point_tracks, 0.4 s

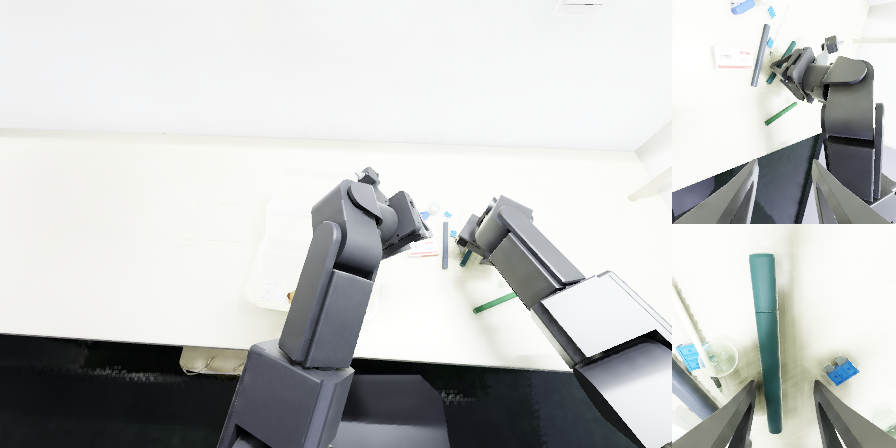R 317 70 691, 3 50 86, 79 51 -32, 44. L 133 23 494, 73 24 64, 66 -48 -58, 42. Base. Camera 645, -1 -52 -86
0: (495.4, 229.0, 0.588)
1: (460.0, 246.9, 0.702)
2: (486.3, 262.1, 0.681)
10: (367.9, 219.9, 0.418)
11: (431.9, 229.1, 0.476)
12: (401.4, 246.1, 0.512)
base: (0.000, 0.000, 0.000)

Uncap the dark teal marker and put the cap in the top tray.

0: (494.2, 229.3, 0.587)
1: (460.4, 248.6, 0.699)
2: (483.4, 261.8, 0.681)
10: (367.9, 220.1, 0.418)
11: (431.8, 229.2, 0.477)
12: (401.5, 246.2, 0.512)
